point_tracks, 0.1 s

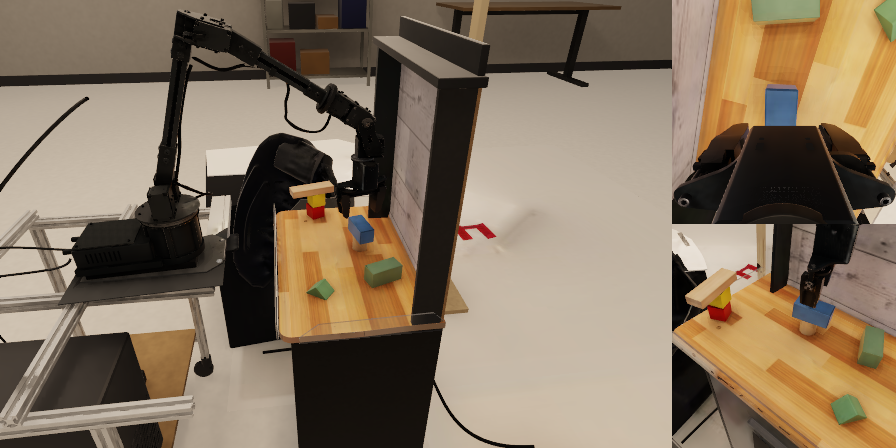R 44 -31 797, -2 87 49, -92 18 -35, 52. Camera 466, 0 -86 -50
0: (363.1, 144.2, 0.738)
1: (377.4, 204.0, 0.809)
2: (342.0, 210.4, 0.784)

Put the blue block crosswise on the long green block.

0: (363.7, 148.3, 0.738)
1: (378.7, 207.5, 0.809)
2: (342.8, 213.8, 0.786)
